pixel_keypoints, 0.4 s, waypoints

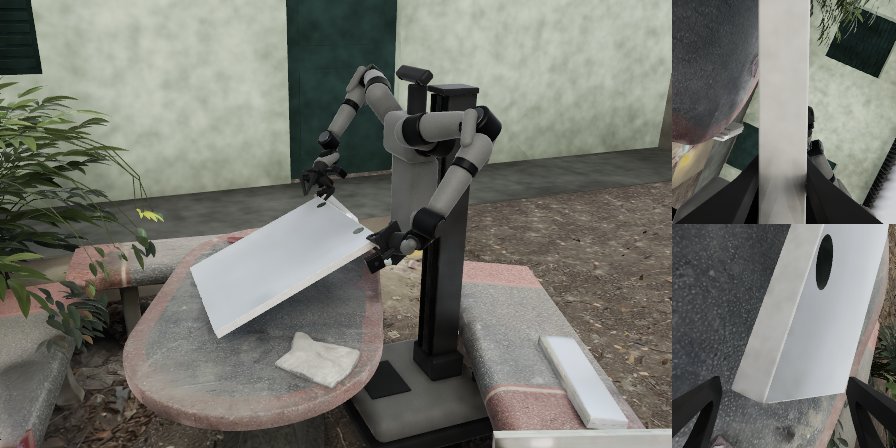R -77 -88 2079, -19 88 -44, -56 -47 -68, 80. L 97 46 1638, -64 -4 77, -40 -84 -37, 21. Camera 839, 0 -94 -34

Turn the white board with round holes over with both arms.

R485427493485480492470461495 L568530500534521502537530497
